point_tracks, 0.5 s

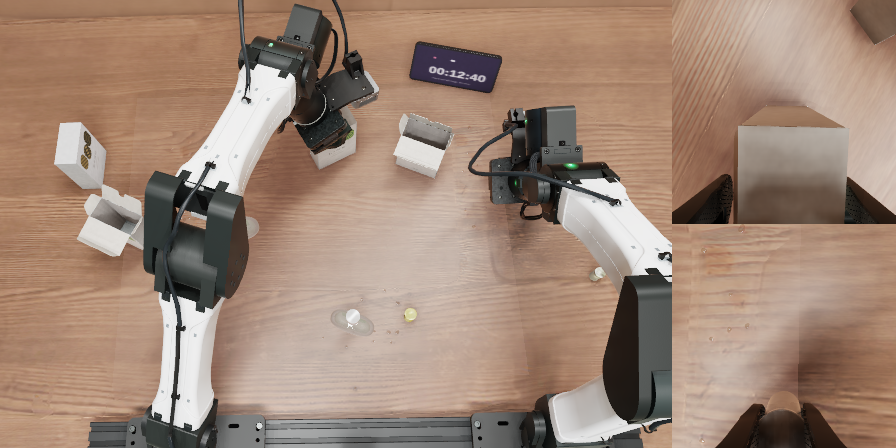R 274 -76 911, -2 -14 99, 100 -6 1, 18. L -9 -153 916, 32 17 93, 47 83 -31, 51. Camera 905, -1 -32 -95
0: (534.8, 181.2, 0.792)
1: (495.7, 177.1, 0.910)
2: (519.6, 175.7, 0.911)
10: (302.3, 101.8, 0.804)
11: (341.0, 146.4, 0.905)
12: (320.5, 112.2, 0.927)

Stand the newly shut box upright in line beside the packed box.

0: (534.8, 181.2, 0.792)
1: (497.1, 176.8, 0.910)
2: (518.2, 175.7, 0.911)
10: (302.0, 102.5, 0.806)
11: (338.5, 144.4, 0.909)
12: (321.2, 115.6, 0.927)
